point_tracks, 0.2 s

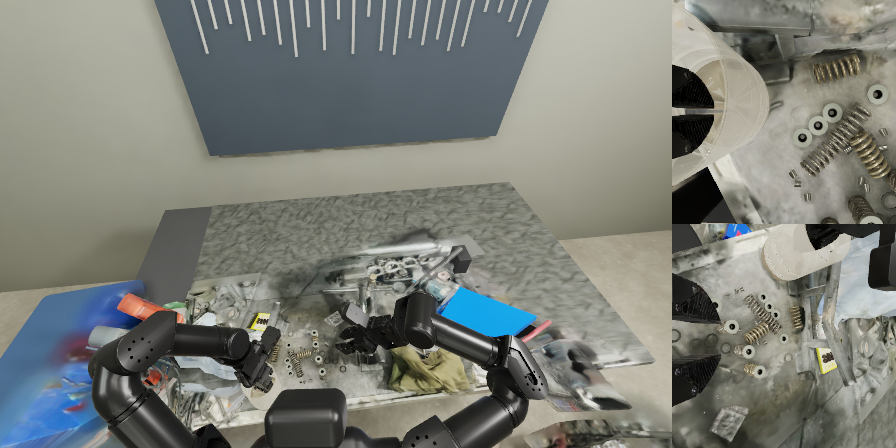R 19 388 1009, -57 40 72, 36 -66 65, 28. L -239 548 1029, 2 71 71, 93 24 -26, 5. Camera 1214, -2 -70 -71
0: (364.9, 337.0, 0.923)
1: (339.1, 348.5, 0.993)
2: (344.2, 335.3, 1.025)
10: (257.7, 374.4, 0.944)
11: (268.0, 388.6, 1.025)
12: (261.5, 385.8, 1.032)

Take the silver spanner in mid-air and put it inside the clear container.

0: (364.9, 337.0, 0.923)
1: (339.1, 348.6, 0.993)
2: (344.2, 335.2, 1.025)
10: (257.8, 374.1, 0.944)
11: (270.0, 389.4, 1.024)
12: (259.8, 384.9, 1.034)
